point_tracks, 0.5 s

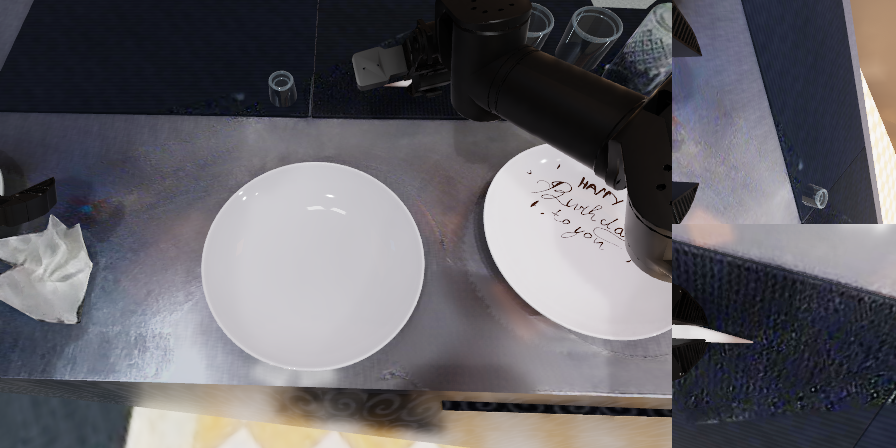R 140 -257 791, -3 -5 100, -25 -97 -6, 10. L -401 -71 581, 30 -43 85, 93 35 -15, 94. Camera 633, 0 -43 -90
0: (429.3, 60.5, 0.672)
1: (415.2, 89.8, 0.792)
2: (411.2, 73.7, 0.791)
10: (-64.1, 206.3, 0.479)
11: (69.3, 184.7, 0.572)
12: (-1.4, 156.5, 0.589)

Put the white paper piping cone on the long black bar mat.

0: (430.7, 59.4, 0.667)
1: (418.5, 97.9, 0.789)
2: (410.2, 63.9, 0.785)
